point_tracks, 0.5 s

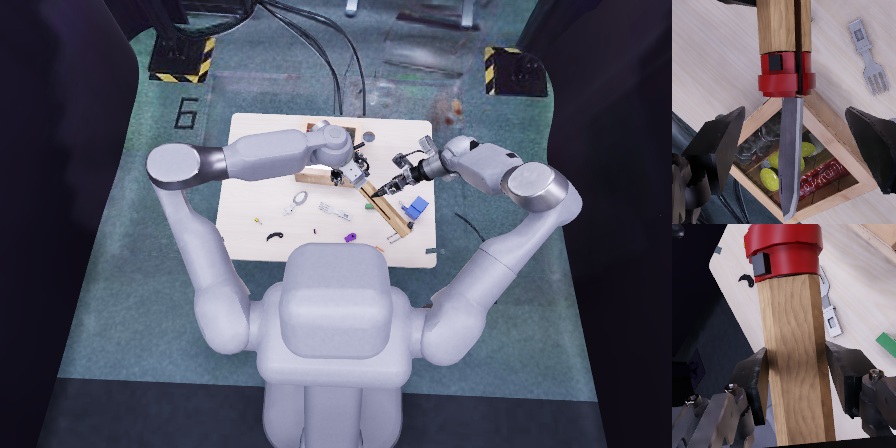R 130 -99 1274, -74 34 58, 43 -42 80, 40. L 52 -151 1215, 22 12 97, -77 64 10, 66. Camera 1374, 0 -30 -95
0: (407.7, 178.6, 1.205)
1: (373.0, 196.9, 1.250)
2: (379.4, 190.3, 1.298)
10: (345.1, 164.9, 1.099)
11: (341.9, 184.1, 1.219)
12: (363.5, 166.0, 1.211)

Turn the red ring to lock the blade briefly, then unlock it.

0: (405.9, 179.7, 1.207)
1: (372.5, 194.9, 1.264)
2: (374.5, 192.9, 1.281)
10: (346.6, 165.3, 1.110)
11: (342.3, 184.4, 1.230)
12: (363.8, 166.2, 1.224)
